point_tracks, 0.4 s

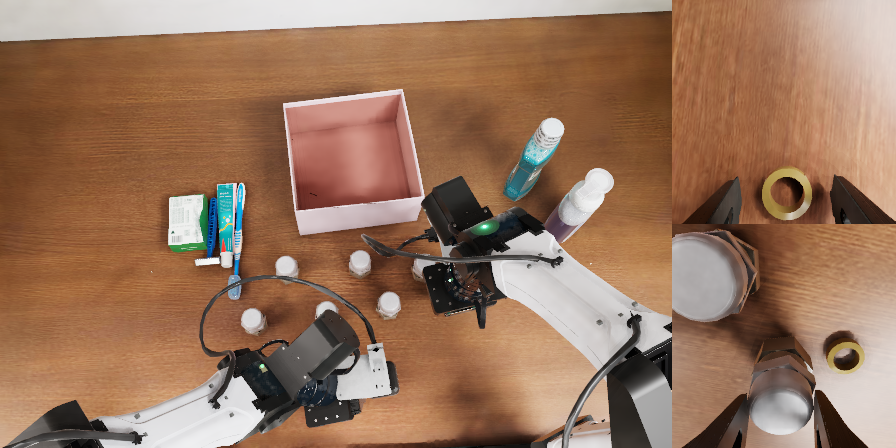R 174 104 864, 3 37 93, 97 -23 6, 31. L 26 228 853, 51 25 83, 16 92 -37, 43. Camera 894, -2 -37 -93
0: (472.1, 271.6, 0.753)
1: (439.8, 300.4, 0.863)
2: (473.6, 292.0, 0.866)
10: (308.4, 382.5, 0.754)
11: (358.3, 408.0, 0.841)
12: (350.8, 362.7, 0.864)

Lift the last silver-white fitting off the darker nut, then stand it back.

0: (471.8, 270.0, 0.753)
1: (435.3, 300.2, 0.862)
2: (477.7, 289.6, 0.866)
10: (308.6, 382.6, 0.753)
11: (356.4, 396.1, 0.847)
12: (352.7, 374.0, 0.858)
